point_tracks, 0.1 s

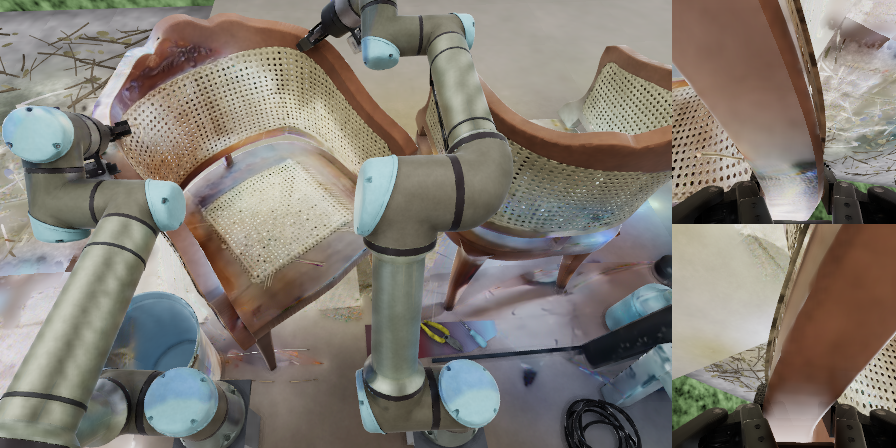R -77 -471 993, -61 4 79, -55 70 -45, 45. L -488 -184 811, -27 -20 94, -92 33 -19, 46. Camera 992, -2 -56 -83
0: (334.3, 20.9, 0.897)
1: (313.4, 36.0, 1.007)
2: (298.9, 48.3, 0.978)
10: (86.2, 136.4, 0.698)
11: (89.4, 141.7, 0.805)
12: (121.7, 132.8, 0.818)

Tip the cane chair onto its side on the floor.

0: (334.5, 20.9, 0.903)
1: (315.4, 34.8, 1.017)
2: (297.1, 49.8, 0.979)
10: (88.4, 135.2, 0.703)
11: (87.2, 142.2, 0.808)
12: (127.4, 131.3, 0.824)
